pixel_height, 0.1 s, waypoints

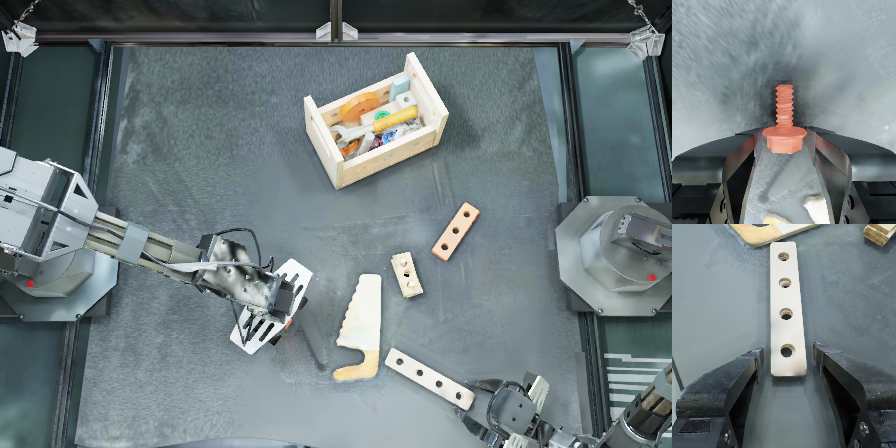R 203 1010 15, -69 60 40, 50 -1 87, 39. L -90 1013 139, 0 100 0, 59 0 81, 32. Camera 1034, 0 96 29, 100 0 0

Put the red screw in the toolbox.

R471398047499499500501 L282318030500500500468
